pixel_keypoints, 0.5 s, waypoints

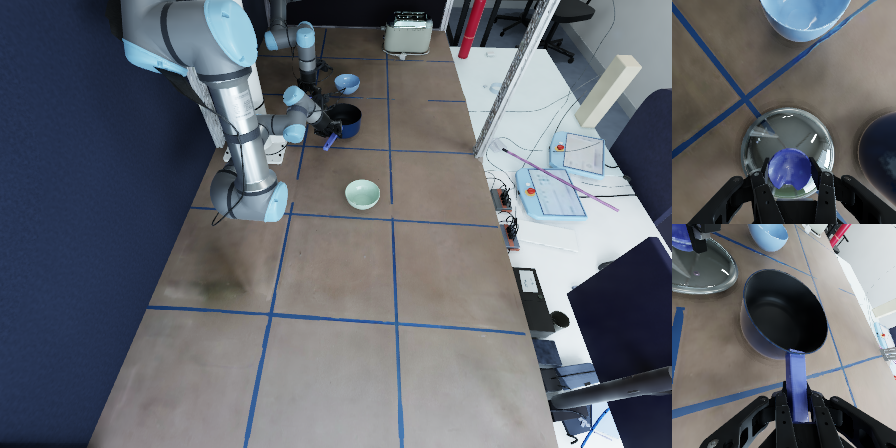R 7 -389 1402, 55 27 79, 83 -10 -54, 28. L -127 -608 1574, 1 58 82, 74 55 -39, 63. Camera 987, -1 -58 -82

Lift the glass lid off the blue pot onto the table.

R486348500500370495503368505 L473286504483326501467314507
